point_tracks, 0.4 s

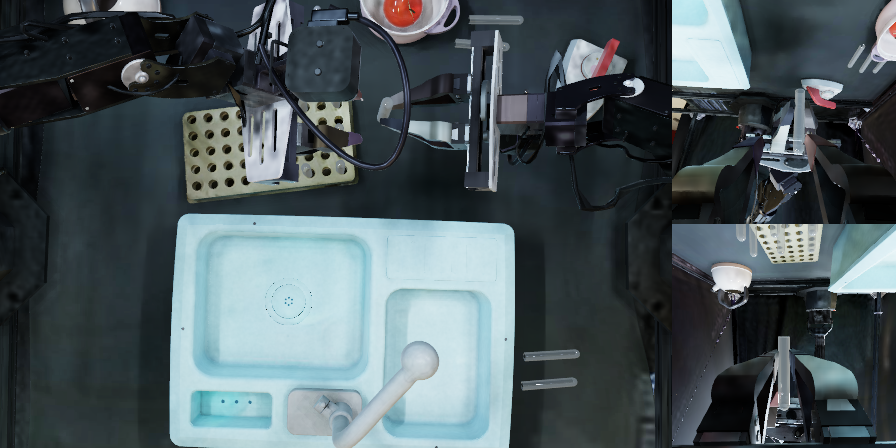R 57 -111 670, -93 -3 35, -5 100 -5, 9. L 14 -100 616, 72 10 69, 3 -99 11, 32. Camera 875, 0 -4 -100
0: (514.9, 110.5, 0.628)
1: (393.2, 100.3, 0.671)
2: (391.9, 128.4, 0.669)
10: (245.6, 84.7, 0.533)
11: (351.7, 88.7, 0.618)
12: (350.2, 143.0, 0.613)

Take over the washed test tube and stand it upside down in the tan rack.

0: (515.0, 108.4, 0.623)
1: (391.9, 101.5, 0.665)
2: (390.9, 121.3, 0.664)
10: (305.7, 77.3, 0.526)
11: (374.8, 76.4, 0.630)
12: (377.2, 130.7, 0.627)
